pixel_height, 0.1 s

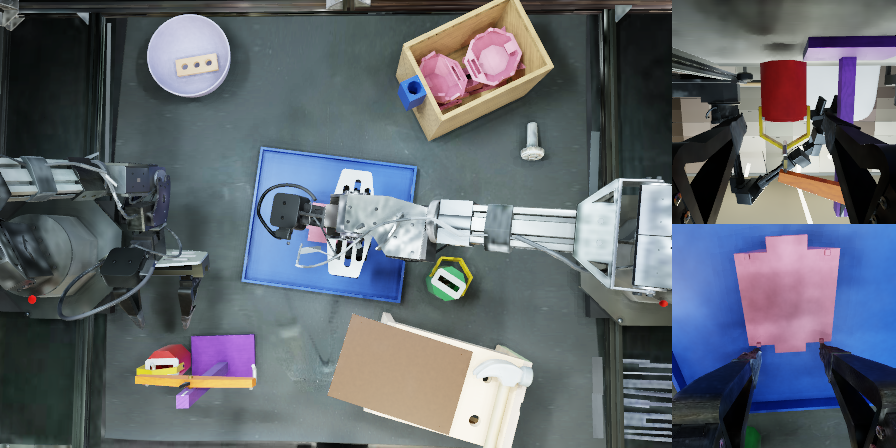R 5 815 49, -2 100 0, 15 0 99, 43. L -286 776 -97, 0 31 -95, 100 0 0, 60. Camera 853, -3 100 7, 100 3 0

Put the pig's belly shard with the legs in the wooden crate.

R355227030500500498501 L163322076500500500501
